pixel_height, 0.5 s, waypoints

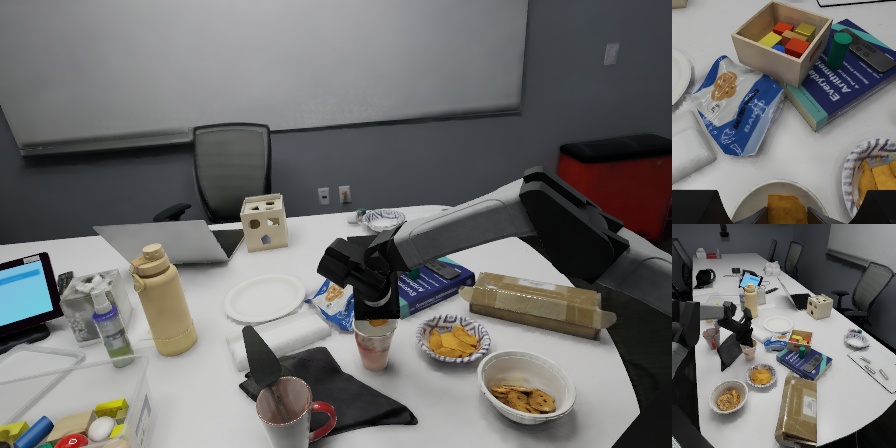R 34 513 664, 7 64 76, 100 -1 -8, 34. Camera 620, -4 41 91, 100 10 0

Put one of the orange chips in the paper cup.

R374319099505499502497
